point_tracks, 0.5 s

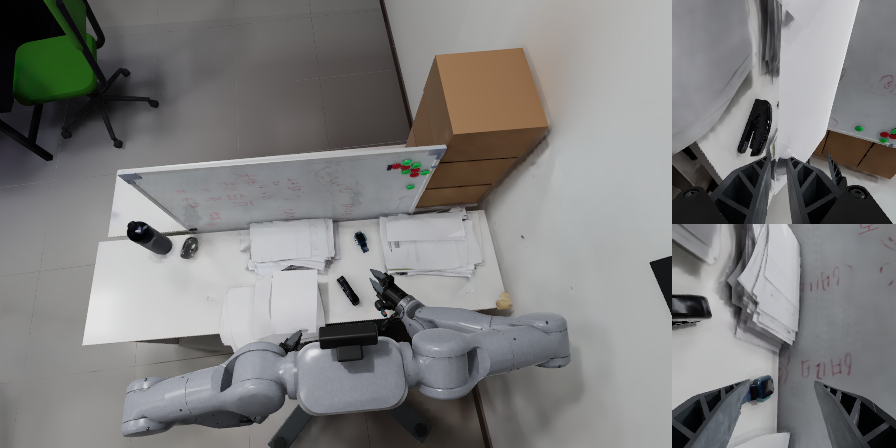R 123 177 1210, -58 -52 62, -4 -74 -67, 44. L -112 361 1173, 50 -65 57, -2 -67 -75, 9. Camera 1357, -1 -34 -94
0: (396.2, 298.7, 1.135)
1: (371.8, 281.6, 1.231)
2: (372.2, 269.6, 1.188)
10: (281.1, 364.6, 1.105)
11: (301.9, 330.9, 1.162)
12: (302.7, 334.7, 1.184)

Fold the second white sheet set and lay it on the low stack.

0: (396.2, 298.6, 1.136)
1: (371.7, 281.7, 1.231)
2: (372.2, 269.5, 1.188)
10: (282.2, 363.7, 1.101)
11: (303.2, 330.6, 1.162)
12: (303.7, 333.2, 1.177)
